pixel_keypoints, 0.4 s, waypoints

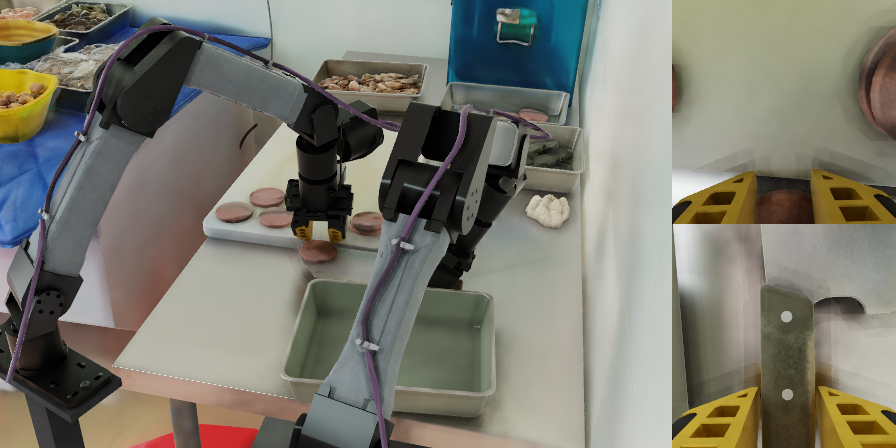R 129 81 1144, -45 72 52, 23 -47 85, 28. L -23 17 1238, 3 70 71, 99 6 -10, 27. Camera 687, 0 -86 -52

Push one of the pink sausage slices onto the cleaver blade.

R633493500587588511589577490 L479435493495520495469517494
